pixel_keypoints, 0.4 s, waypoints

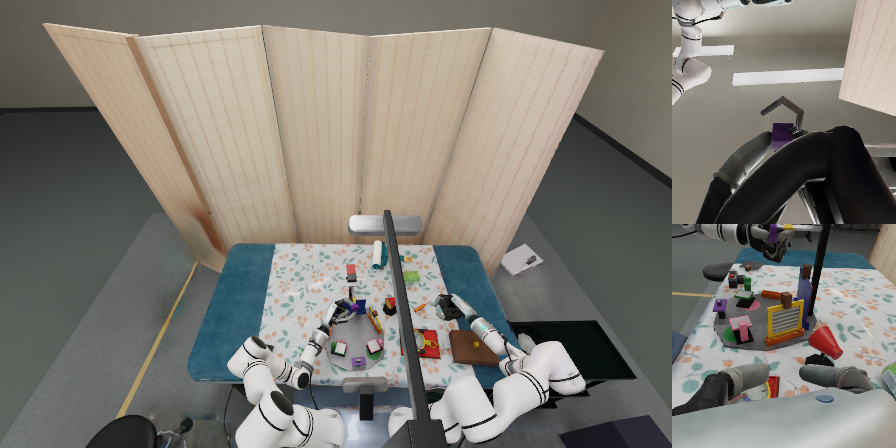R 404 344 1094, -90 26 35, 4 -76 65, 26, tips 2 95 115, -11 122 143, -15 84 77, -31 79 71, -50 84 67. L 74 336 1066, 86 -40 -31, -8 -70 71, 15, tips 23 97 117, 49 112 137, 39 79 81, 55 75 68, 71 79 61. Camera 1216, -1 -70 -72

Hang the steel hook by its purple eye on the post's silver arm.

R632621501601638496599617504t500501499 L493637508518620503519627513t500500500i500500500
